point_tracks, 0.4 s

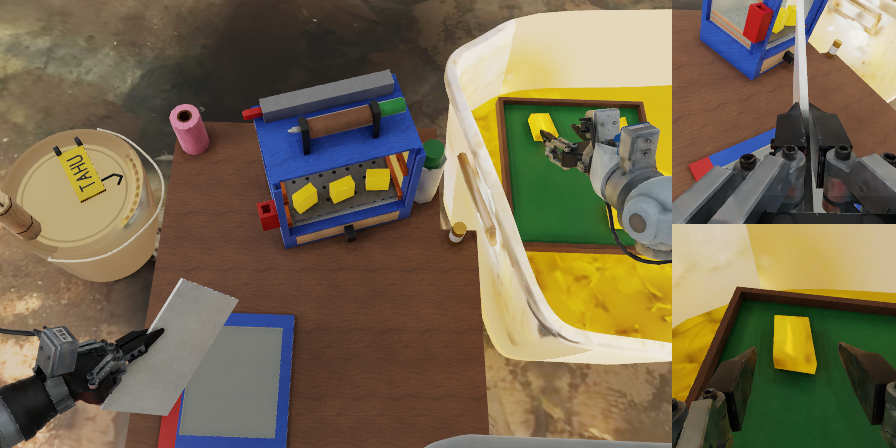R 385 -162 1021, -15 -49 86, 98 -17 7, 56. L -238 144 784, 71 -41 57, 70 41 -58, 4. Camera 969, 0 -40 -92
0: (595.4, 158.3, 0.918)
1: (537.8, 134.1, 1.018)
2: (580.0, 127.0, 1.023)
10: (68.8, 382.7, 0.715)
11: (161.4, 336.8, 0.777)
12: (151.7, 327.4, 0.791)

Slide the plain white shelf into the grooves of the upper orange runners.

0: (595.5, 158.2, 0.918)
1: (537.7, 134.2, 1.018)
2: (580.3, 126.9, 1.023)
10: (112.9, 388.5, 0.706)
11: (200.7, 339.2, 0.772)
12: (191.5, 328.0, 0.777)
